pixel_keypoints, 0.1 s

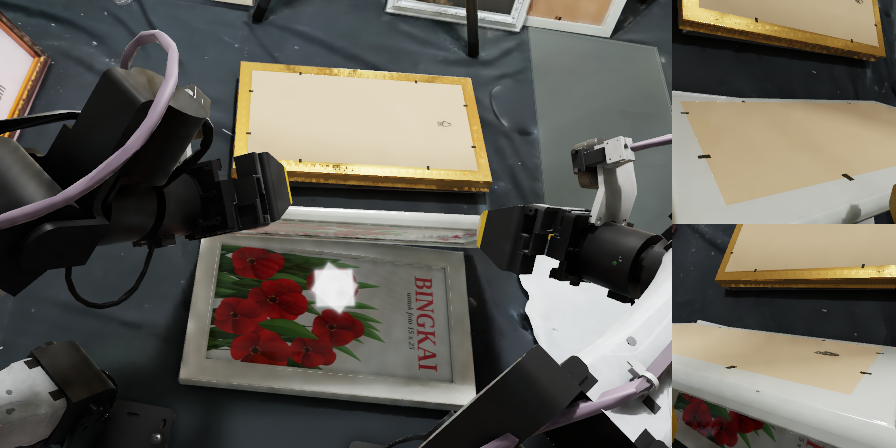R 187 2 607, -55 -26 79, 82 3 58, 94. L -106 -24 586, 36 -7 93, 91 -17 -37, 94. Camera 730, 11 -51 -86

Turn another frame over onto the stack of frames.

R805453444647379398704391437 L330357399488369381385400421
